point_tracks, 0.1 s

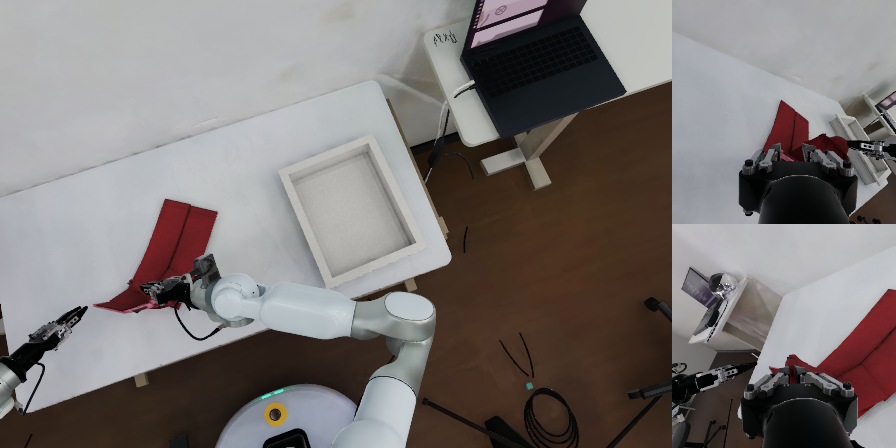R -451 147 1219, -85 -2 52, 50 -31 81, 11. L -600 202 1221, 47 -58 66, 76 -11 -64, 35. Camera 1382, -1 -28 -96
0: (178.9, 291.0, 1.156)
1: (137.9, 289.5, 1.206)
2: (148.5, 284.1, 1.232)
10: (36.5, 347.9, 1.141)
11: (85.5, 310.1, 1.203)
12: (74.9, 310.1, 1.238)

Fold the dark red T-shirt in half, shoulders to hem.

0: (193.5, 263.8, 1.169)
1: (151.5, 263.3, 1.216)
2: (161.1, 259.7, 1.241)
10: (36.5, 348.0, 1.141)
11: (85.6, 310.1, 1.203)
12: (74.9, 310.2, 1.239)
